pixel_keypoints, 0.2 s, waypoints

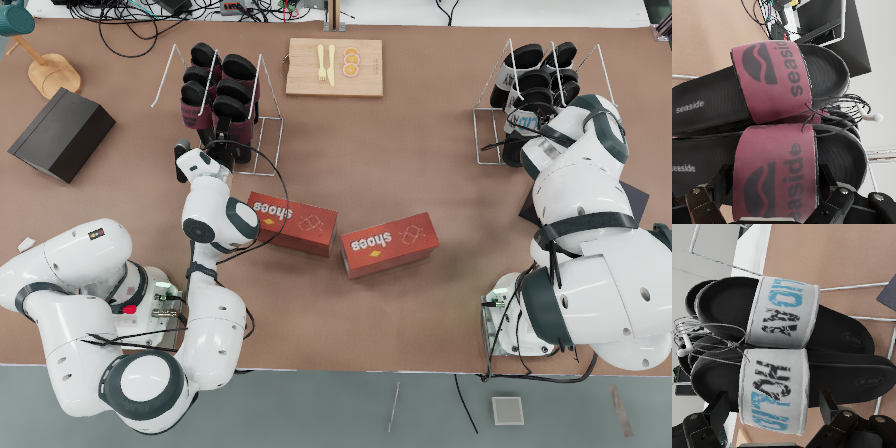R 534 -264 1035, 8 -59 80, 21 80 57, 85. L -292 -256 1040, 0 -78 62, 25 -60 -76, 85. Camera 1108, 1 -33 -95

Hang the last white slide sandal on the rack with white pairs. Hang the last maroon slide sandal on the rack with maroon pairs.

R713384500698329502695380498 L385405498394334495392384501
